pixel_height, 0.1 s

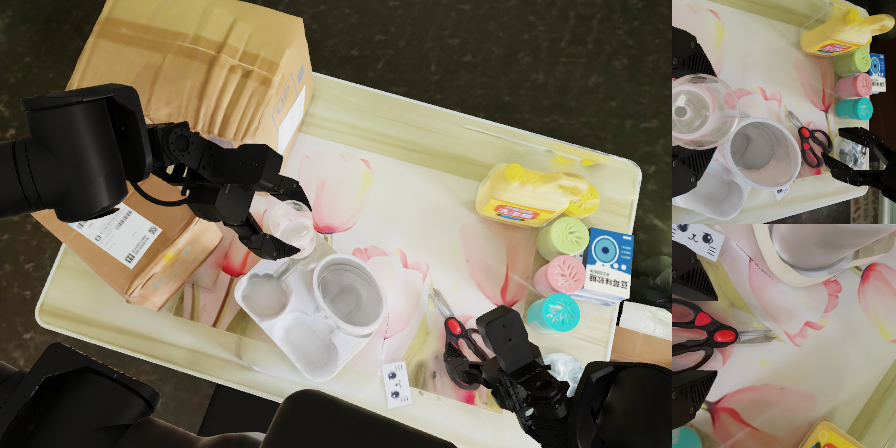R 216 966 51, -20 90 38, 89 0 46, 67. L -57 832 200, 56 82 -14, -26 1 -97, 55. Camera 1055, 0 97 24, 100 0 0

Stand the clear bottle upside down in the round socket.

R473340089500500500499 L296229217500500500460
